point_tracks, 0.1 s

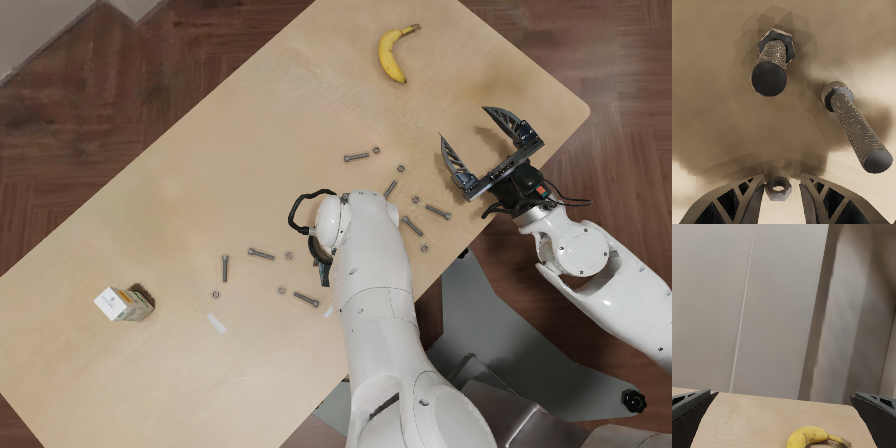R 214 -153 762, -62 -78 8, 78 -62 -3, 79. L -34 49 888, -24 21 95, -7 97 -23, 20. Camera 892, -1 -23 -97
0: (515.8, 186.8, 0.753)
1: (443.7, 148.7, 0.764)
2: (492.0, 110.3, 0.761)
10: (333.2, 238.7, 0.775)
11: (317.2, 260.3, 0.884)
12: (318.9, 239.8, 0.893)

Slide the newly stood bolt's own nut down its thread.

10: (332.7, 238.6, 0.777)
11: (316.8, 258.4, 0.887)
12: (318.4, 241.1, 0.894)
